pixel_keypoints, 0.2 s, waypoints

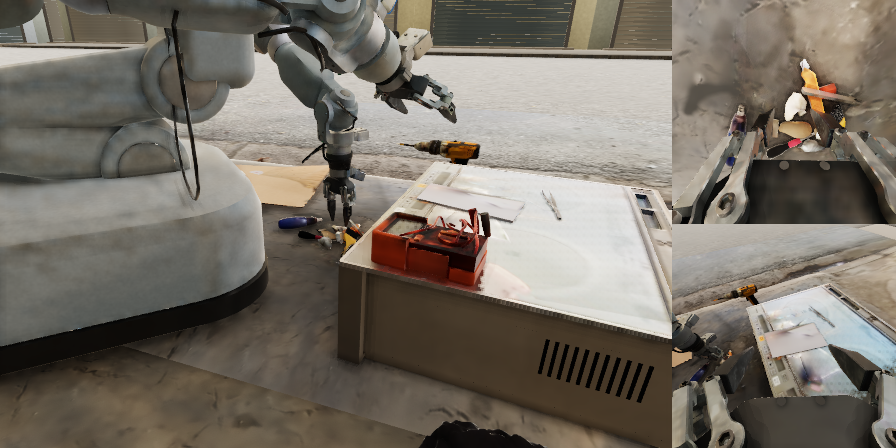R 163 -184 781, 59 32 74, 67 31 -67, 101. L 9 -11 1227, 0 92 39, 67 29 -68, 51. Camera 512, 0 -92 -40

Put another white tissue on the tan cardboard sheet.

L503434501513504499494491504
